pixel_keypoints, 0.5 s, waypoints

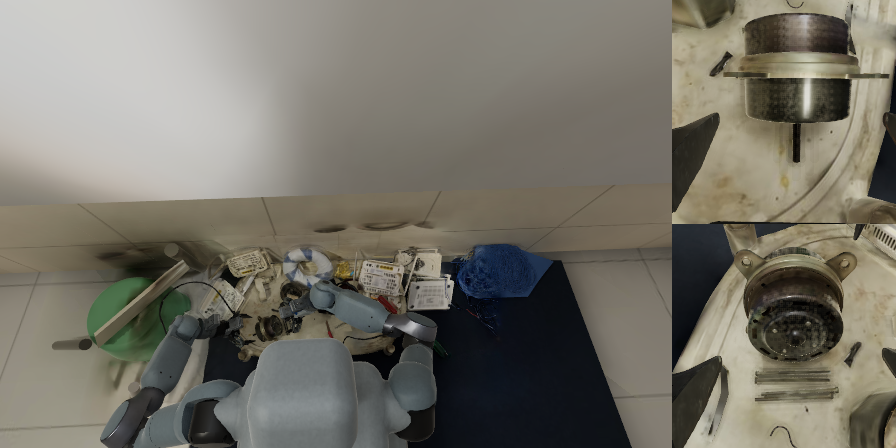R -223 400 1384, -60 49 63, -35 -87 35, 100. L -345 441 1395, 66 23 72, 28 81 -52, 100. Camera 1548, 1 -45 -89

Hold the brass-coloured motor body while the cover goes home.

R463629495452666493443621496 L392656492420681490415634495
